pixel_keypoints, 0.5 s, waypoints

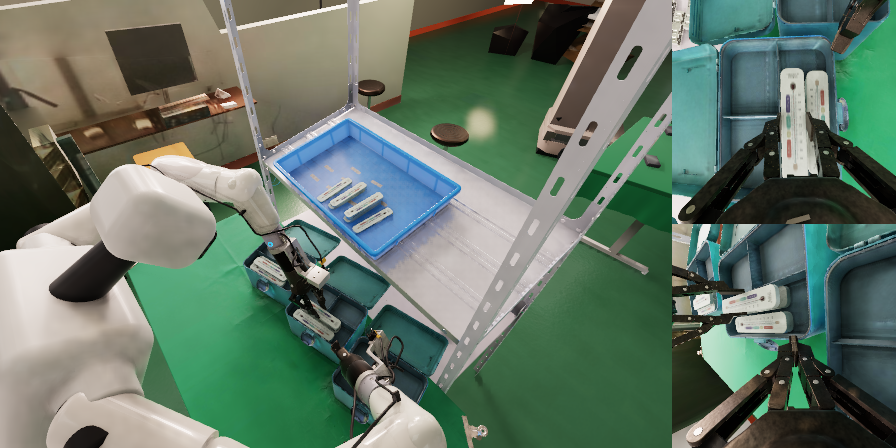R -4 344 926, -30 2 95, 55 82 15, 0. L -49 261 997, 40 81 43, -58 59 -57, 30. Camera 1047, 0 -69 -72

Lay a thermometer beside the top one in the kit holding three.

R513709502497681502501689502 L466586503478642499490619507
